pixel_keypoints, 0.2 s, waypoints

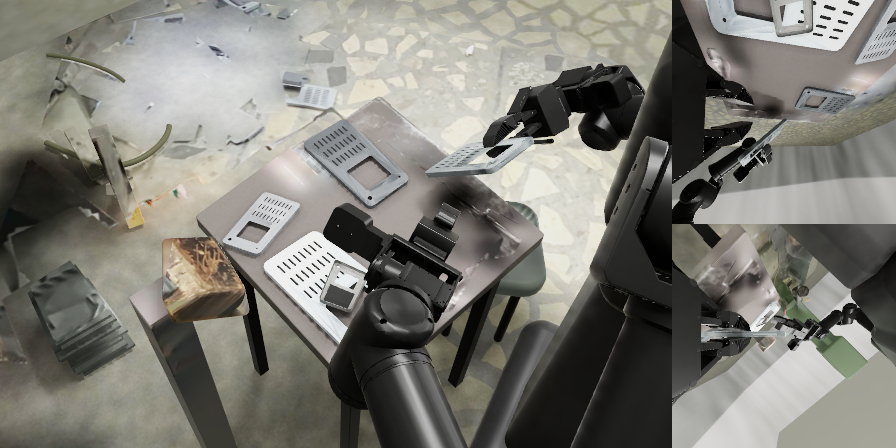R 251 -123 1048, -76 52 -39, -45 -85 -27, 8. L 155 2 964, 32 -30 90, 41 -81 -42, 31. Camera 873, 0 -60 -80

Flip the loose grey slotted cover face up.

R704329504656387506654371504 L589544500612483501598521499
